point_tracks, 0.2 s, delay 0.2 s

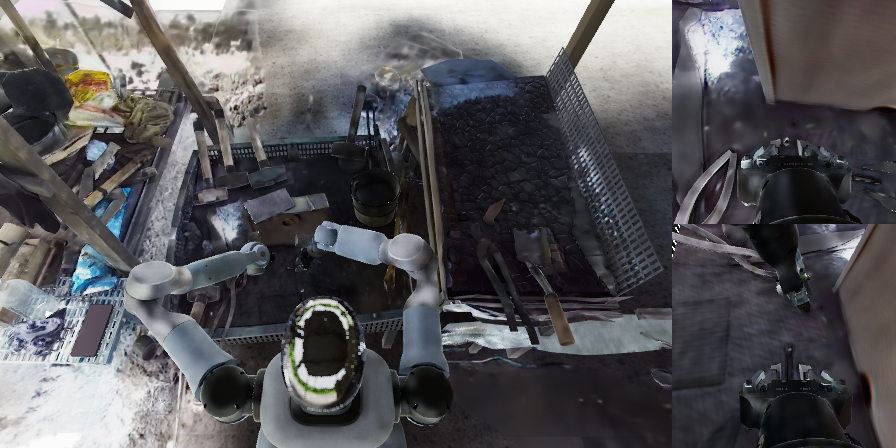R -159 173 1493, -45 45 77, 0 -86 50, 29. L -283 148 1512, -5 15 99, 99 -15 7, 28. Camera 1816, 0 -56 -83
0: (308.0, 255.8, 1.400)
1: (296.0, 272.9, 1.480)
2: (296.6, 261.6, 1.505)
10: (261.9, 258.9, 1.393)
11: (272.2, 259.5, 1.514)
12: (260.3, 261.3, 1.510)

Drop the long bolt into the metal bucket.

0: (308.1, 256.6, 1.405)
1: (296.1, 273.6, 1.486)
2: (296.7, 262.5, 1.510)
10: (262.0, 258.7, 1.394)
11: (272.2, 259.5, 1.514)
12: (260.3, 261.3, 1.510)
